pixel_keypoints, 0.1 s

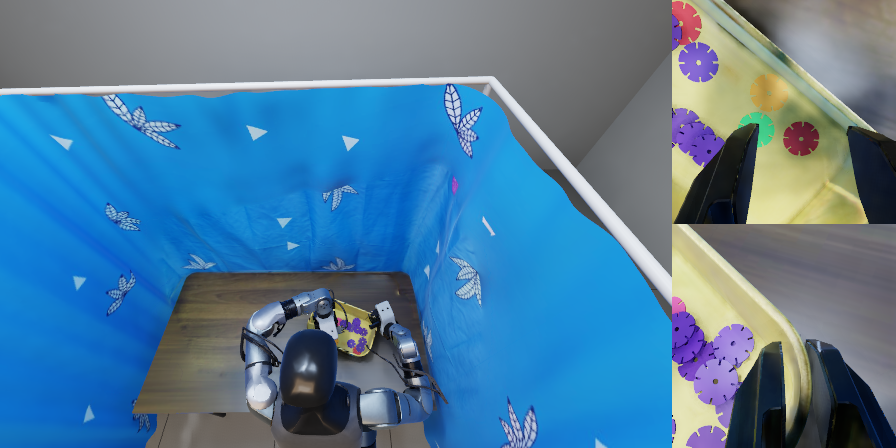R 137 348 1031, -42 -8 90, 89 -21 40, 11. L -32 378 962, 7 84 54, -97 19 -17, 44. Camera 1075, -2 -64 -77

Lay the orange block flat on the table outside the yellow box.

R555660501534641504539638500 L491625495486661501501656497
